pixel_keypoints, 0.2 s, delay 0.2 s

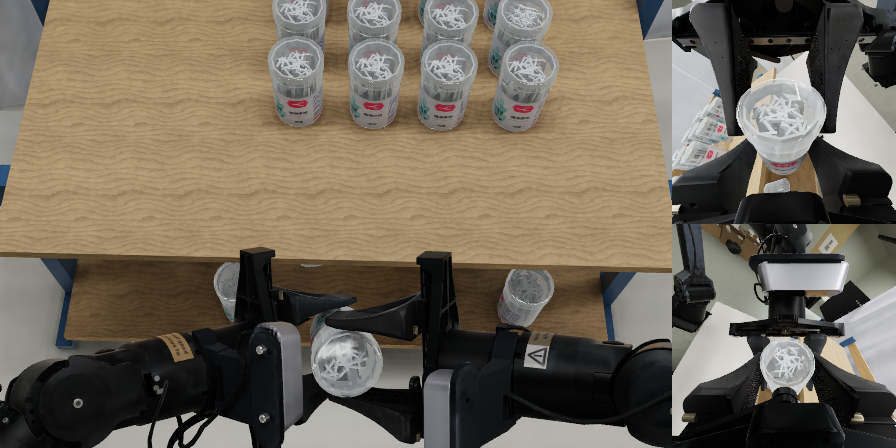R 9 100 624, -90 -3 43, -4 -99 -16, 51. L 2 92 671, 82 -13 56, 4 98 17, 52. Camera 989, 0 -46 -89

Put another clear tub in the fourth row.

R671727500514780502511617498 L368722500503692494503650507
